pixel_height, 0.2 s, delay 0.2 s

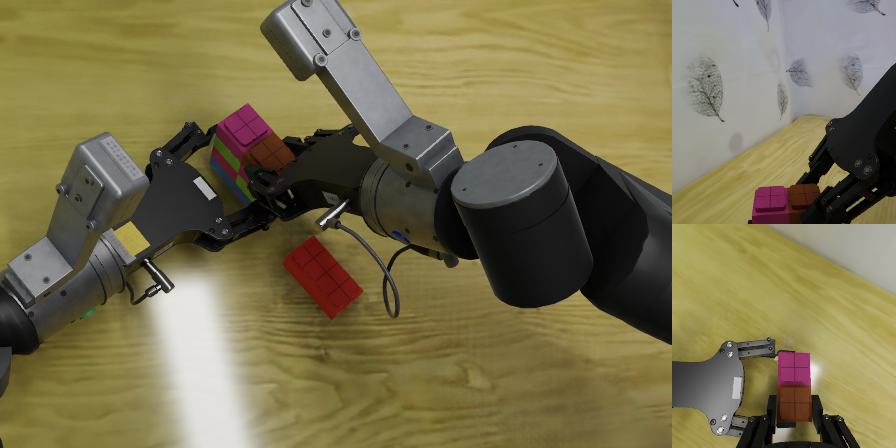R 99 624 305, -40 79 46, 74 -1 68, 31. L 75 655 315, 73 14 67, 67 1 -74, 63. Camera 713, 21 90 37, 97 -23 0

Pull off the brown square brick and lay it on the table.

R277148112502499502469 L236169050498498501460
